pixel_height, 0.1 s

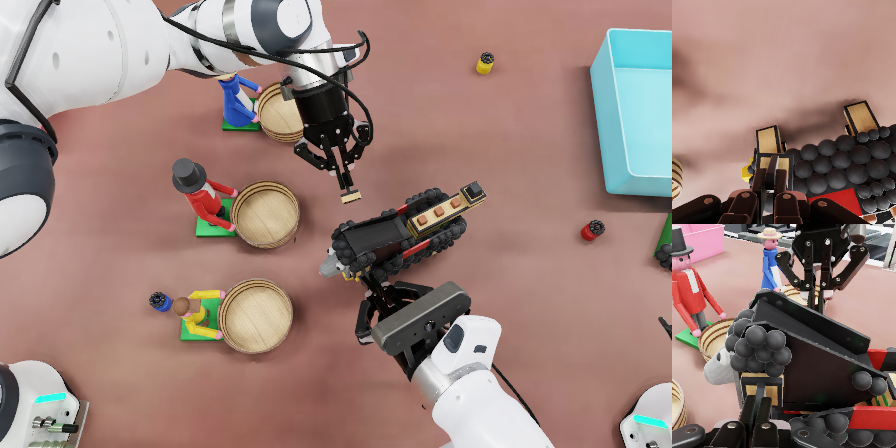R 38 742 191, -44 49 75, 87 1 50, 6. L -1 767 380, 27 75 -60, 96 -16 23, 6. Camera 896, -2 93 36, 100 2 0

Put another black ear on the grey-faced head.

R371284154500500500494 L334189144477484498494
